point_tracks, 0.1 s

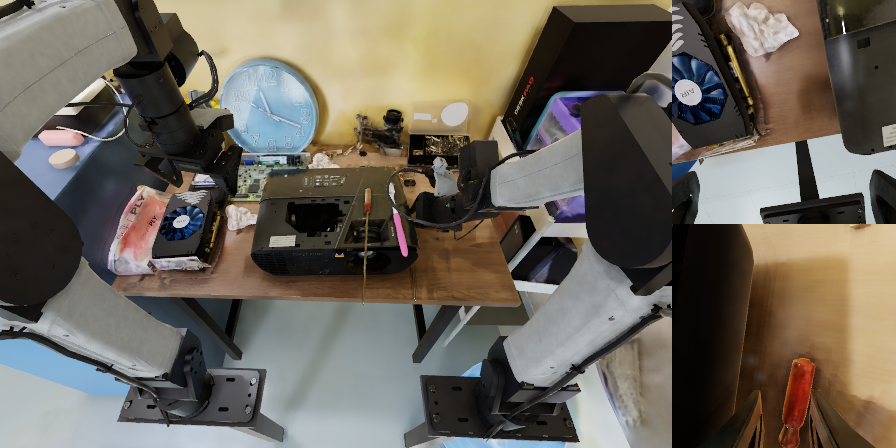R 171 -11 665, -43 14 89, 90 15 41, 29. L -217 -67 496, 3 59 81, 97 18 -16, 98. Camera 548, -2 -63 -78
0: (456.4, 208.8, 0.558)
1: (404.7, 217.1, 0.655)
2: (422.3, 220.5, 0.675)
10: (169.3, 120.2, 0.399)
11: (236.8, 189.0, 0.487)
12: (172.3, 177.9, 0.506)

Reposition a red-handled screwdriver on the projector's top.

0: (453.0, 215.2, 0.571)
1: (403.5, 224.1, 0.668)
2: (421.2, 227.7, 0.687)
10: (169.5, 120.3, 0.399)
11: (237.1, 189.0, 0.487)
12: (172.3, 177.8, 0.506)
